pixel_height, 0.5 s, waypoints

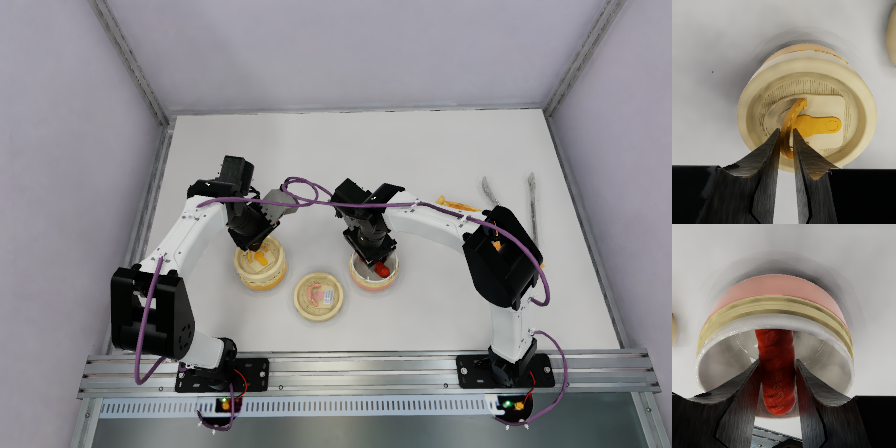R 69 924 416, -8 99 11, 81 0 59, 27. L -204 872 441, 28 94 18, 55 0 -84, 9. Camera 968, -2 87 49, 100 2 0

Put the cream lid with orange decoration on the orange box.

R371264021534500525481 L257249078498499500491
